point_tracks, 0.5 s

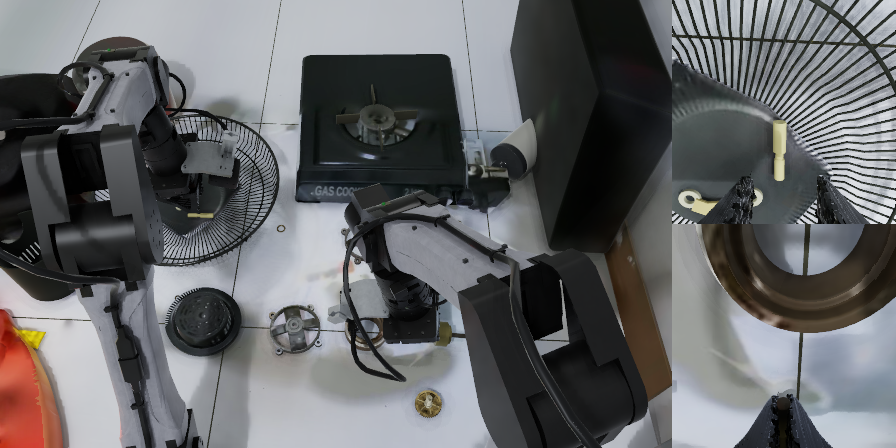R 114 145 797, 25 56 79, 7 -82 56, 6. L -218 -38 887, 17 56 81, -2 82 -57, 33. Camera 779, 0 -56 -83
0: (405.6, 288.7, 0.702)
1: (419.7, 339.1, 0.789)
2: (419.5, 321.4, 0.804)
10: (160.4, 146.0, 0.790)
11: (190.0, 212.8, 0.872)
12: (195.5, 185.3, 0.902)

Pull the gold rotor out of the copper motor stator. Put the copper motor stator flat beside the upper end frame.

0: (402.7, 287.2, 0.715)
1: (417.3, 333.8, 0.804)
2: (417.0, 320.4, 0.815)
10: (159.1, 143.8, 0.788)
11: (189.4, 210.0, 0.872)
12: (194.7, 182.4, 0.901)
